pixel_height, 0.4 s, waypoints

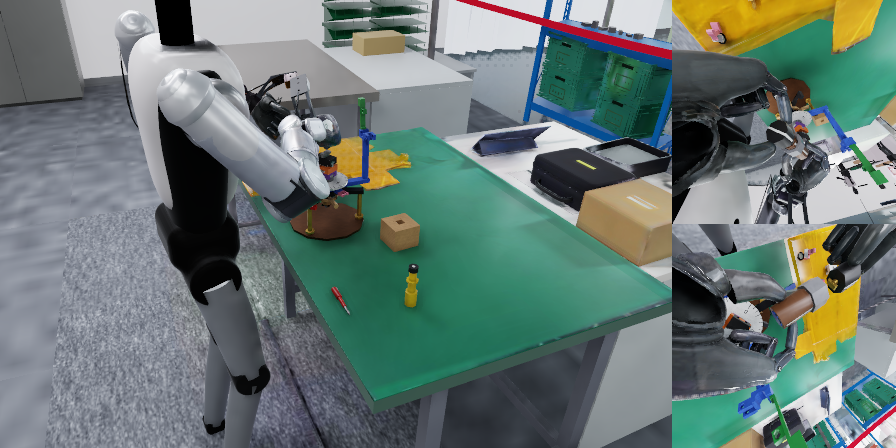R -69 524 1398, -41 57 71, 87 2 49, 28, tips 69 133 65, 40 134 144, 26 99 68, 2 107 72, -20 113 68. L -120 522 1485, 64 -13 -76, -61 -68 -40, 29, tips 50 -125 89, 6 -131 147, -8 -97 68, -29 -99 69, -49 -97 67. Camera 768, 0 51 86, 100 0 0

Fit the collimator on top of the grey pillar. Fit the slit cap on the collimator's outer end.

R310129244500500500472t500500500i500499500m500500500r500500500 L295119244498500498471t500500500i500500500l500500500
